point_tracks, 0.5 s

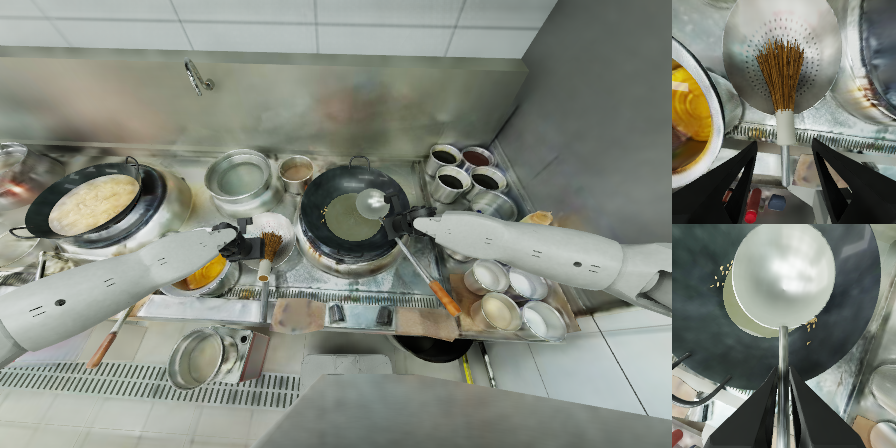R 185 11 743, -17 8 98, 94 -29 19, 14. L -289 103 742, -2 32 95, 100 -8 5, 65. Base. Camera 846, 0 -54 -84
0: (405.8, 224.4, 0.626)
1: (384.4, 228.5, 0.740)
2: (393.1, 225.6, 0.747)
10: (239.1, 246.2, 0.628)
11: (265.6, 252.6, 0.744)
12: (241.0, 254.7, 0.740)
base: (0.000, 0.000, 0.000)

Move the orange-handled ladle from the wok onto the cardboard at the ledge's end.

0: (421.4, 236.3, 0.609)
1: (399.7, 237.5, 0.726)
2: (405.0, 235.9, 0.729)
10: (239.2, 246.2, 0.628)
11: (265.8, 252.6, 0.744)
12: (240.8, 254.7, 0.740)
